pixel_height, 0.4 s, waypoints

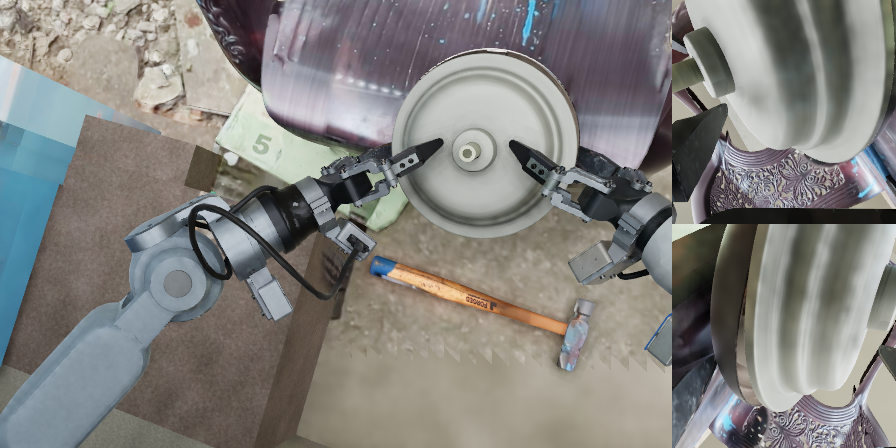R 6 791 154, -67 37 64, -56 -82 -11, 101. L -114 797 164, 80 34 49, -49 85 20, 100. Camera 1071, -25 96 9, 97 26 0

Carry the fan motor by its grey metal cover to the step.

R539142279499500499463 L426139272500500500465
